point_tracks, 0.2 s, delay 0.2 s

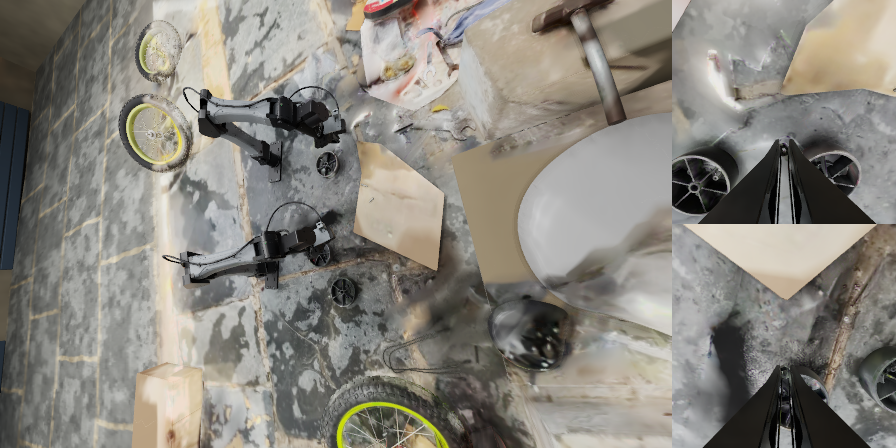R -38 62 863, 65 -4 76, 40 87 -29, 11. L 2 -326 892, 68 6 73, 8 99 -15, 11. Camera 842, -44 -11 -89
0: (301.3, 244.1, 0.772)
1: (324.3, 236.9, 0.868)
2: (327.5, 244.3, 0.859)
10: (313.0, 128.2, 0.804)
11: (336.9, 143.1, 0.889)
12: (336.3, 135.6, 0.894)

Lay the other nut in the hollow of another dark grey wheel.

0: (281.8, 262.5, 0.800)
1: (307.0, 253.5, 0.892)
2: (309.2, 258.0, 0.885)
10: (289.8, 111.3, 0.841)
11: (315.7, 122.3, 0.925)
12: (314.1, 118.5, 0.931)
